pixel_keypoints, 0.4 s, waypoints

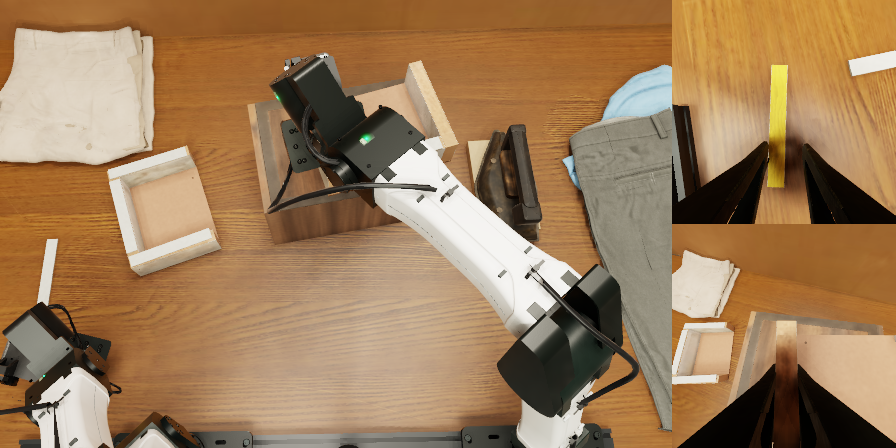R -28 -130 769, -21 -29 93, 95 -28 12, 18. L -400 224 867, -44 21 87, 21 -92 32, 37. Camera 907, -1 -35 -94

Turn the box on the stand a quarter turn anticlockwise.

R536385482482394474492377474 L248728508252702507240754508
